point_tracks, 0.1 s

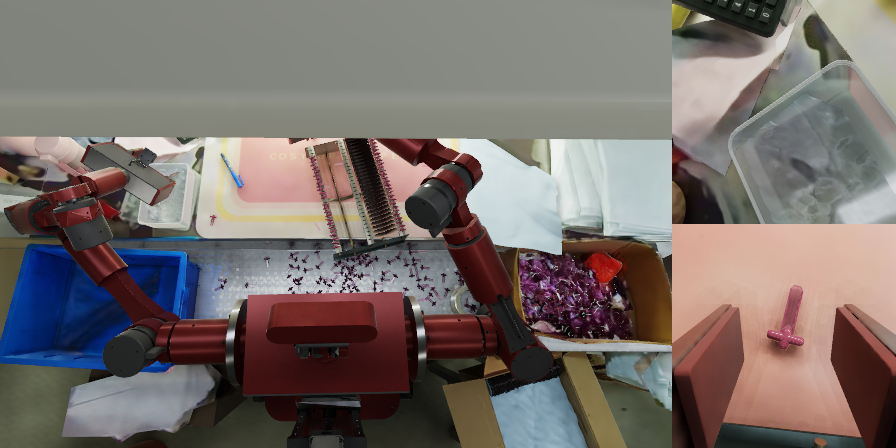R -65 -260 969, -12 -4 99, 93 -36 10, 36. L -442 -145 832, 1 -33 94, 81 56 19, 92. Base. Camera 1036, 0 -28 -96
0: (316.1, 122.7, 0.850)
1: (304.4, 136.8, 0.966)
2: (322.6, 130.3, 0.972)
10: (128.1, 174.4, 0.718)
11: (177.1, 178.4, 0.842)
12: (135.8, 151.5, 0.821)
base: (0.000, 0.000, 0.000)

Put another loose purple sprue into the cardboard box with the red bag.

0: (316.3, 123.0, 0.855)
1: (304.6, 137.0, 0.972)
2: (322.7, 130.7, 0.977)
10: (128.0, 174.4, 0.718)
11: (177.0, 178.3, 0.842)
12: (135.8, 151.5, 0.821)
